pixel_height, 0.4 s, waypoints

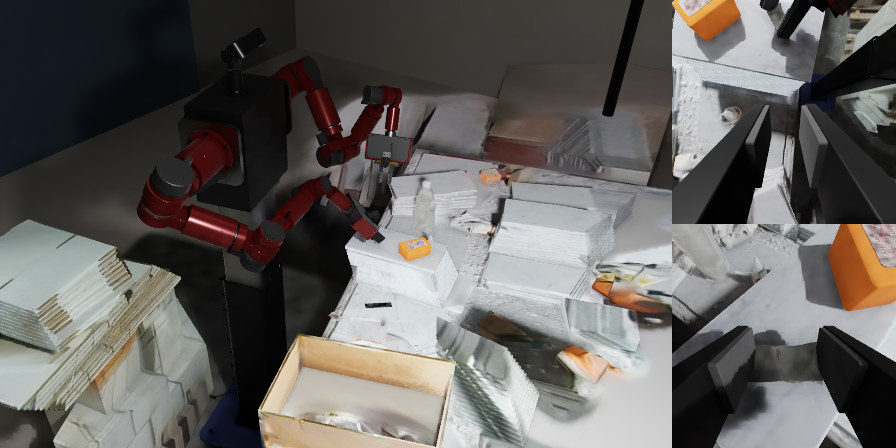R 133 1179 1670, 62 77 18, 27 0 -96, 44. L 166 1074 1839, -10 93 -36, -97 -1 25, 22. Camera 1344, 0 56 83, 100 0 0

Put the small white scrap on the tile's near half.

R377236156500500500487 L385179270500500500501
